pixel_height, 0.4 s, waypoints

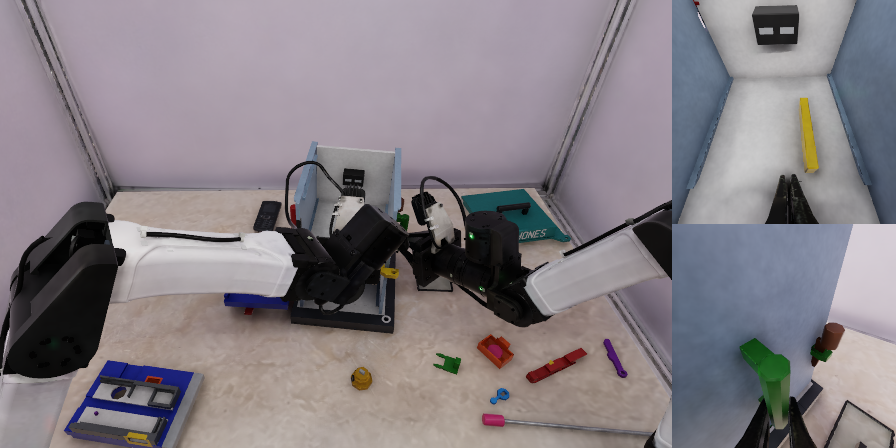R 124 531 576, -62 26 74, 77 1 64, 14. L 24 502 531, 8 49 87, 99 2 -10, 4. Camera 664, 0 65 76, 100 0 0

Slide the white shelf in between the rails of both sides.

R404241134501501499486 L355248163500503497501
